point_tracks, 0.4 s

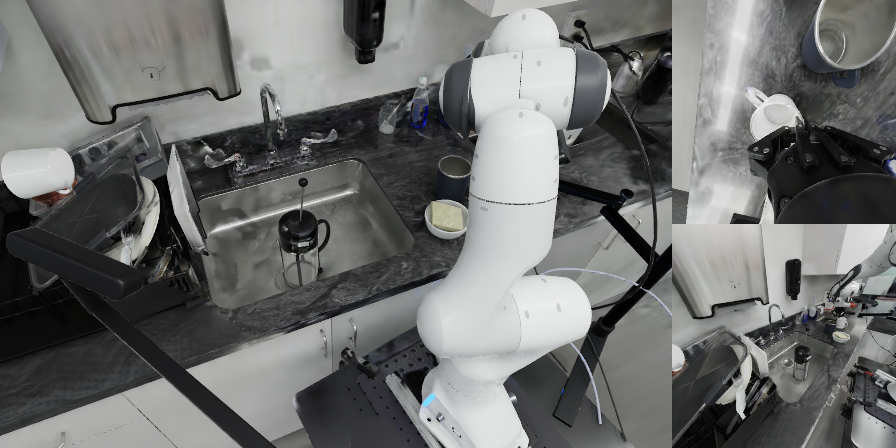R 448 -184 1202, 4 68 73, -67 -52 53, 5. Camera 863, 0 -66 -75
0: (507.2, 121.1, 1.114)
1: (500.4, 160.0, 1.195)
2: (492.6, 156.0, 1.208)

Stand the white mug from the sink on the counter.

0: (505.7, 123.9, 1.125)
1: (496.6, 161.5, 1.209)
2: (490.5, 158.1, 1.219)
